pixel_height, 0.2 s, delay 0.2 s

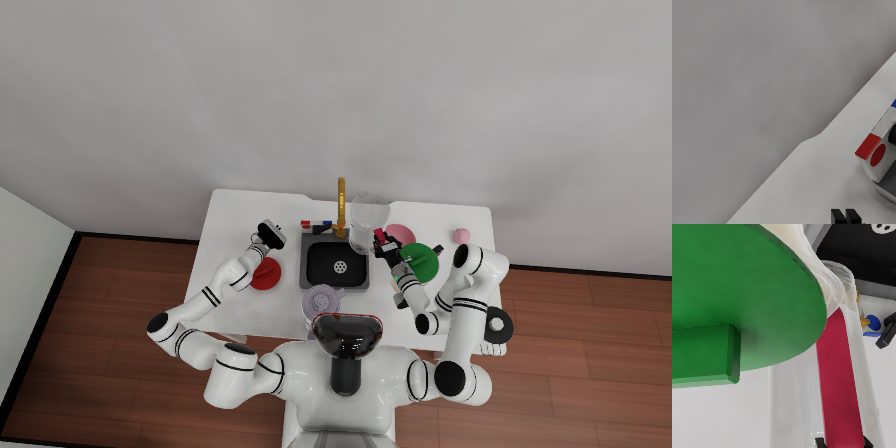R 140 1045 434, -31 35 88, -94 -1 -33, 26. L -213 1141 507, 17 67 72, 65 48 -59, 4. Camera 1345, 0 91 42, 100 0 0

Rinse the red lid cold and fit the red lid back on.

R384256290501477501474 L277229204
